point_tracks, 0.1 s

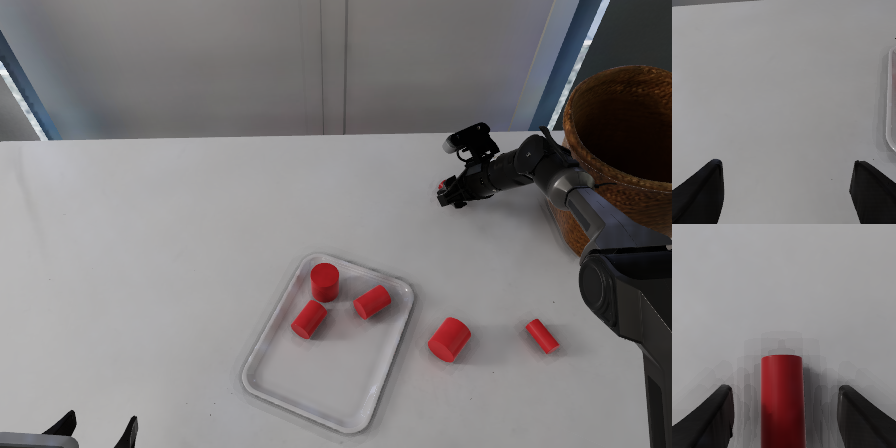R 221 -67 941, -33 12 94, 83 -43 35, 56. L -263 226 575, 3 -45 89, 100 9 1, 69. Camera 730, 0 -62 -79
0: (497.2, 174.1, 0.828)
1: (440.8, 196.2, 0.927)
2: (471.8, 179.6, 0.954)
10: (43.7, 530.8, 0.468)
11: (141.1, 428.9, 0.575)
12: (61.9, 421.9, 0.574)

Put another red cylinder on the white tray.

0: (492.8, 177.0, 0.836)
1: (437.5, 197.9, 0.937)
2: (468.4, 181.1, 0.962)
10: (43.9, 530.9, 0.468)
11: (141.7, 429.0, 0.575)
12: (61.9, 421.9, 0.574)
